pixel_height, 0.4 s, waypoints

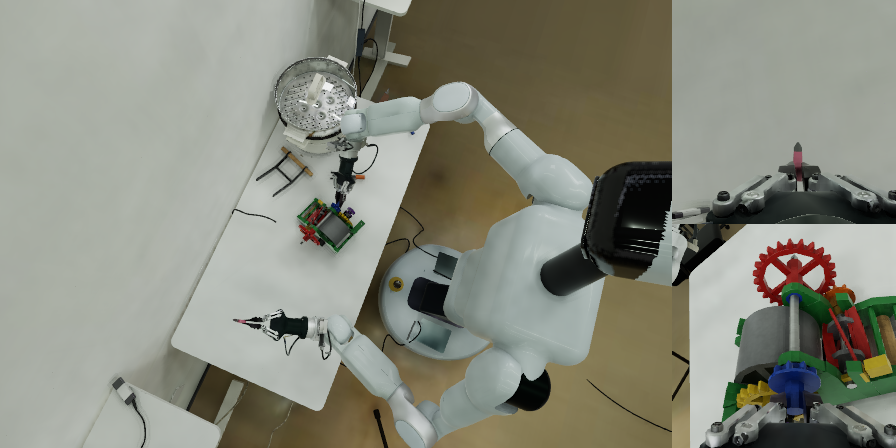R 9 1249 367, -18 60 -78, -61 55 57, 16. L -275 1075 -42, -94 -33 11, 6 15 99, 7. Camera 1336, 0 97 23, 100 0 0

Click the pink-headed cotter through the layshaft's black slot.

R339205087500500500484 L251304283470533526493
